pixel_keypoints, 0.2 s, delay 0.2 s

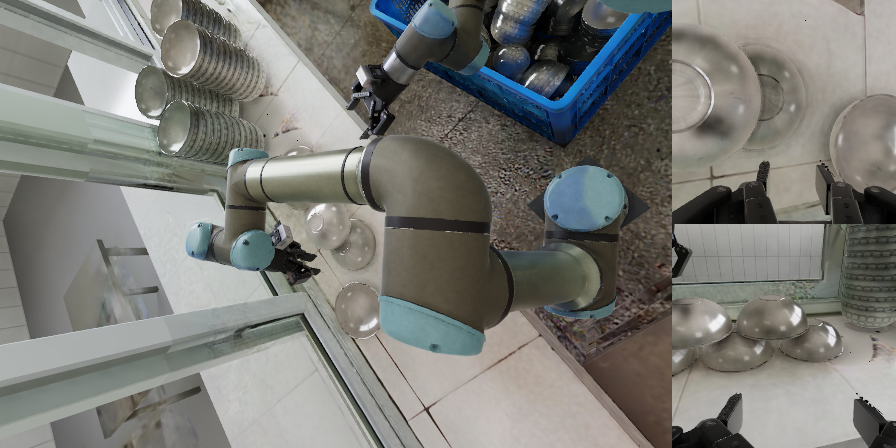R 52 -256 945, -48 46 74, -37 -88 30, 88. L -60 105 948, 69 24 69, 33 74 -59, 40. Camera 879, -56 -4 -83

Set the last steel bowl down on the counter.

R547300502528374503513328500 L450575477491602472485574477
